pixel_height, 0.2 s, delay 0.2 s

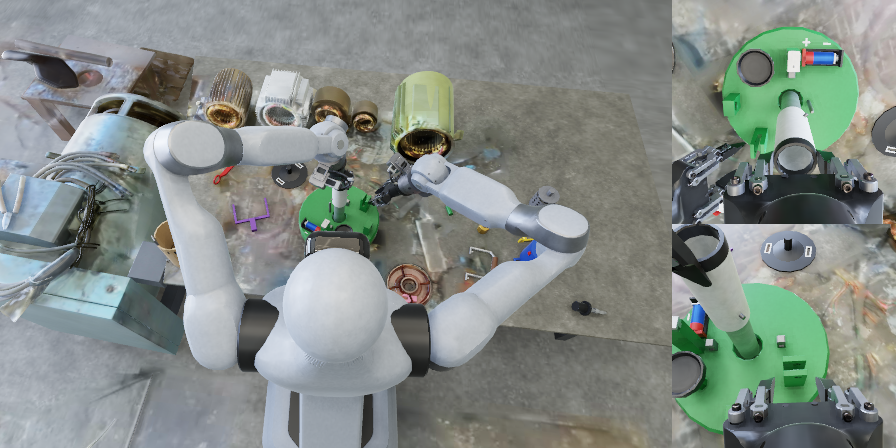R 137 1152 702, -42 87 27, 55 0 84, 47. L 26 1048 683, 12 97 23, -89 0 46, 47. Camera 1291, 1 89 46, 100 -1 0

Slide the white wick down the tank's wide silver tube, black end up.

R373198138500500500501 L340187230500500500455
